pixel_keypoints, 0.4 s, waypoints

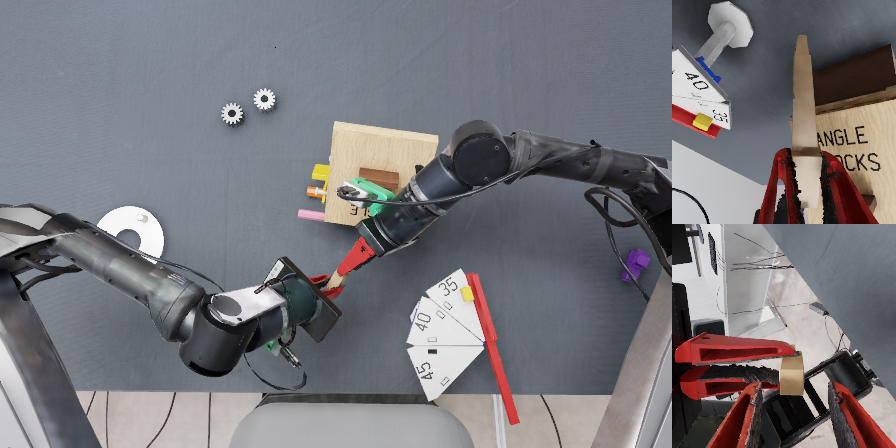R 26 58 718, -63 61 48, 50 -15 85, 33. L -7 86 729, 49 -12 87, -70 -65 30, 15. Camera 995, -1 -11 -99

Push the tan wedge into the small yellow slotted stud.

R567502516499586517516574511 L446624500491583497500598503
